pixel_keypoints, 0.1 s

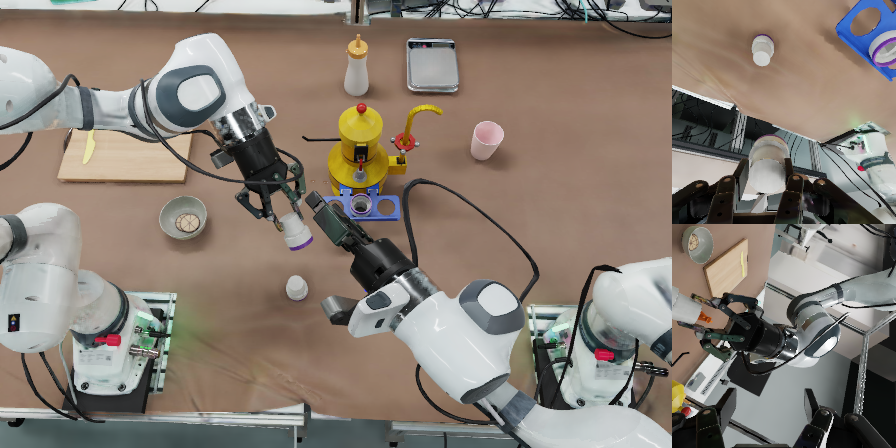R -21 -32 785, -60 -67 44, -41 -21 -89, 69. L -87 -9 957, 40 85 36, 83 -50 26, 37. Camera 1158, -1 -44 -90

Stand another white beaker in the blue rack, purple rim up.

R536549484499477488473453480 L415377477453463445445471455
